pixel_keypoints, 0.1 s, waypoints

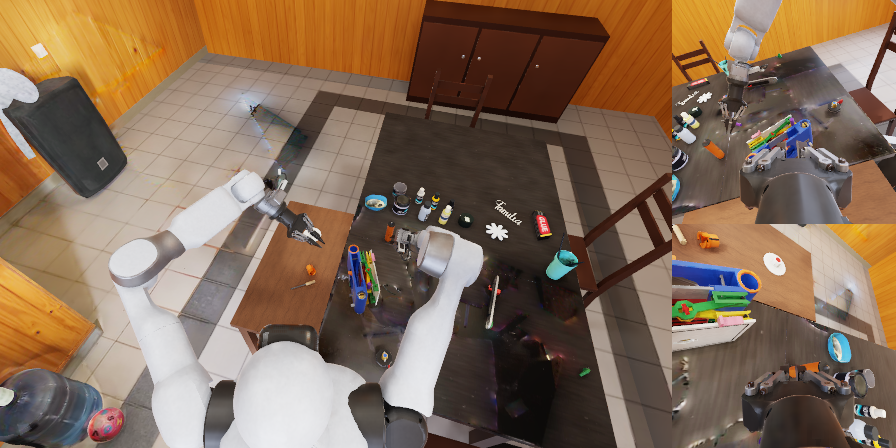R 215 62 1299, -30 0 95, 20 -98 7, 11. L -49 66 1073, 71 60 37, -44 79 -43, 17. Camera 1162, 2 -63 -77

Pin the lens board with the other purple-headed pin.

R581529544574547534572542537 L457497499481539498489521502
